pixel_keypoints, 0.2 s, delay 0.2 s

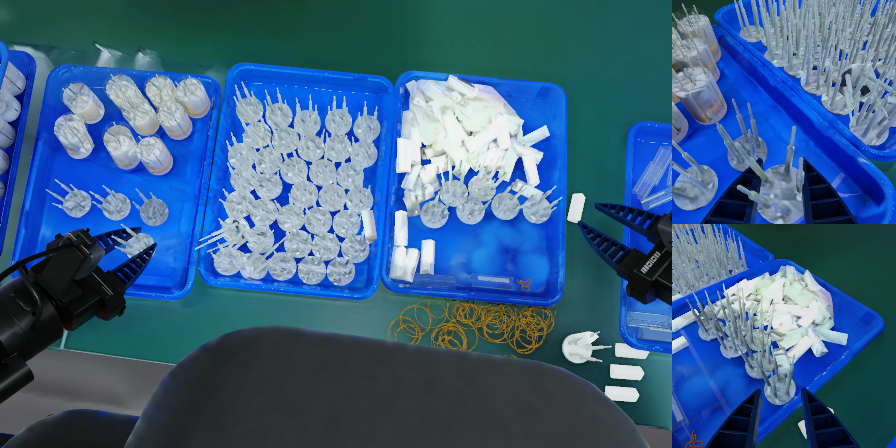R 330 -4 849, -62 -48 62, 70 -70 16, 28. L -261 26 891, 59 -48 65, 72 68 -15, 26. Camera 931, 0 -22 -98

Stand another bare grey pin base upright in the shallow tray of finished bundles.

R845568500746512500768476499 L233602513316542512300517510
